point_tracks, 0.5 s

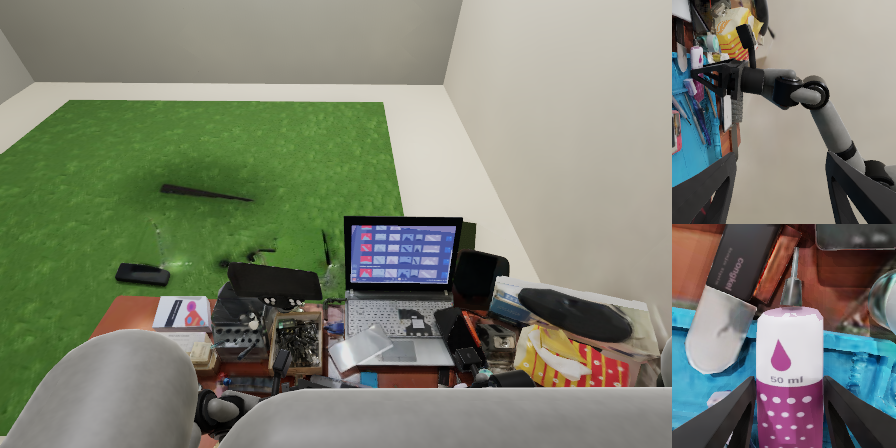R 304 422 764, -3 57 82, 99 -10 10, 43. L -3 327 613, 98 -13 13, 0 -70 -71, 57. Base. Camera 864, 0 -70 -72
0: (489.3, 400.6, 0.665)
1: (455.1, 409.4, 0.761)
2: (480.9, 405.1, 0.767)
10: (269.1, 414.2, 0.597)
11: (334.5, 393.9, 0.585)
12: (334.7, 407.3, 0.640)
base: (0.000, 0.000, 0.000)

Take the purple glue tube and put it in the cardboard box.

0: (488.9, 400.4, 0.665)
1: (456.9, 409.3, 0.761)
2: (477.4, 405.0, 0.767)
10: (269.1, 414.3, 0.597)
11: (334.6, 393.8, 0.585)
12: (334.8, 407.2, 0.640)
